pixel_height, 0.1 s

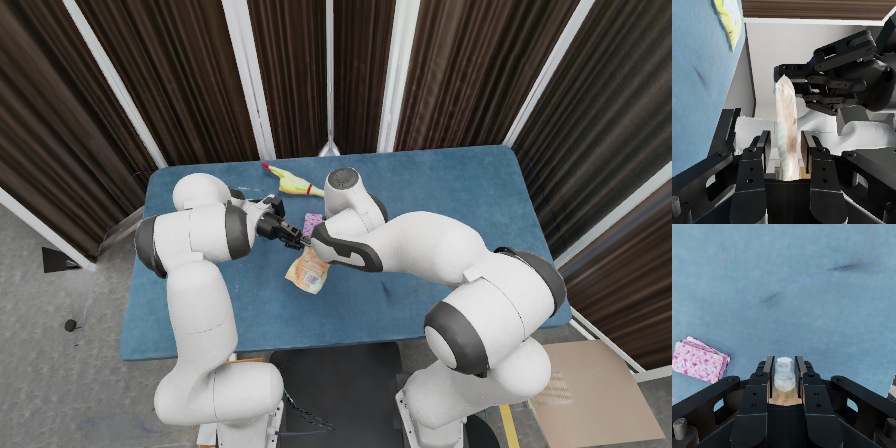R 23 1075 523, 1 100 0, 27 0 -96, 18. L -78 1082 520, 88 -3 -47, -2 -100 3, 28. Camera 1262, 0 88 48, 100 0 0

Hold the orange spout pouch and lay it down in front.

R342243185500500500482 L310246182503497503472
